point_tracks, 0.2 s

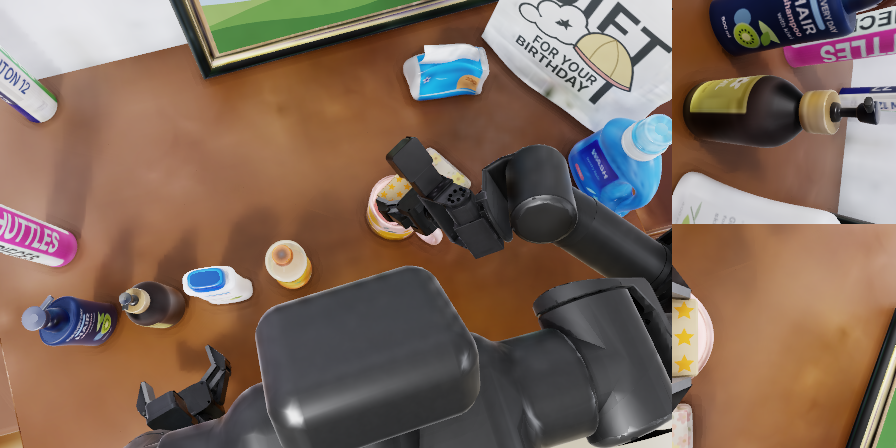R 100 -53 956, -40 -23 89, 71 -70 13, 55. L -258 220 934, -43 -63 65, 87 -49 10, 107. Camera 1060, 0 -21 -98
0: (436.8, 206.9, 0.850)
1: (381.1, 207.4, 0.951)
2: (412.3, 176.4, 0.961)
10: (196.6, 423.7, 0.857)
11: (211.2, 340.2, 0.940)
12: (141.1, 380.3, 0.928)

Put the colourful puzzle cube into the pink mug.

0: (433.8, 211.7, 0.877)
1: (388.5, 203.8, 0.982)
2: (402.2, 190.4, 0.986)
